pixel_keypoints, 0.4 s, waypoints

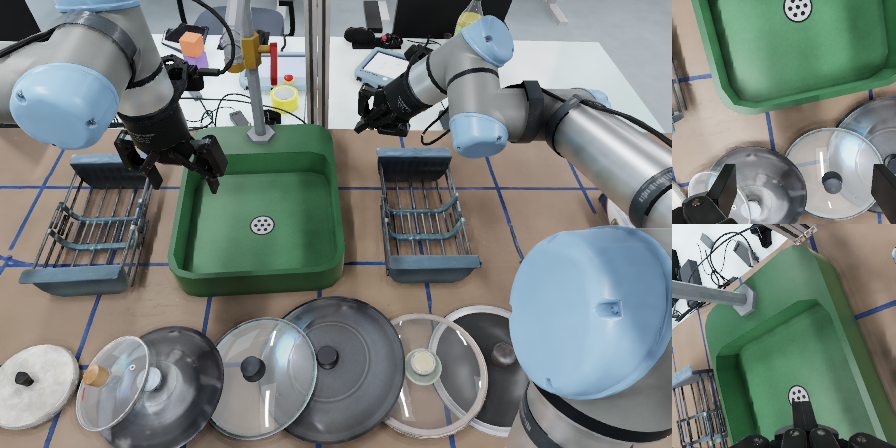R 50 -195 877, -57 22 79, 73 57 37, 1. L -234 -57 692, 4 58 81, 99 8 -11, 87. Camera 869, 3 -62 -79

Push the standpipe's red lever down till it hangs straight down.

R516314603472306572474316573
